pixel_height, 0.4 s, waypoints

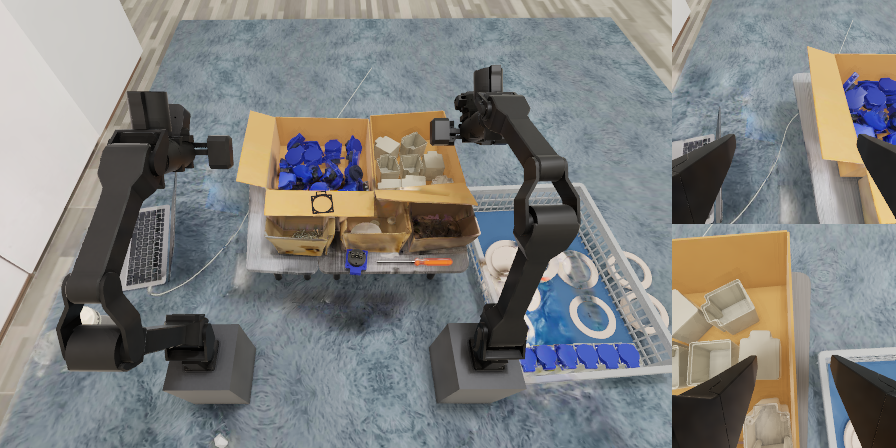R 315 661 696, -1 82 57, 100 0 1, 51. L -292 545 547, 1 64 77, 100 1 -2, 86. Camera 822, 0 84 55, 100 0 0

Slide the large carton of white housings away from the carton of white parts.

R454146111495500500499 L196149277
